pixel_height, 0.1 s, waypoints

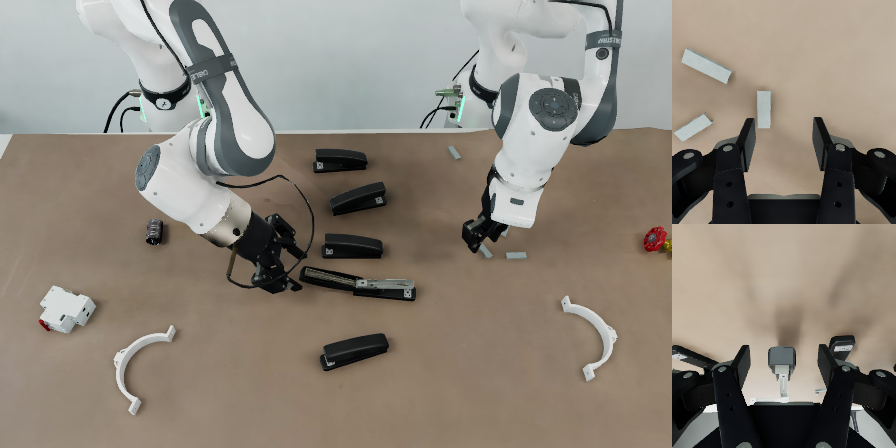R -55 848 493, 61 79 -7, 11 0 99, 66. L 297 839 559, -4 100 0, -86 -4 -51, 49. Camera 891, 1 81 58, 100 -2 0

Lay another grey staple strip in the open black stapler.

R300272042500499501501 L487243029501506496499
